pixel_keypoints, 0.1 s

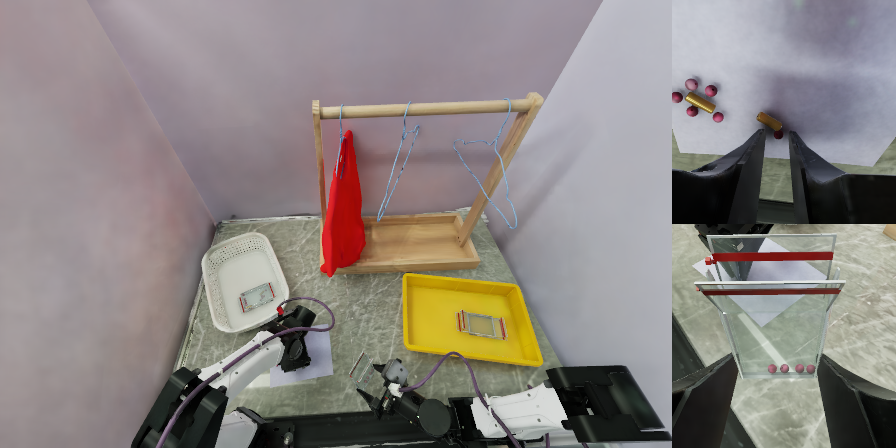R 81 390 697, -78 -29 55, 59 -63 50, 66. L -111 410 807, -3 49 87, 96 -23 16, 19. Camera 893, -3 -66 -75

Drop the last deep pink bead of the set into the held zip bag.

R576777500524751505540711496 L458704502470704502454712500
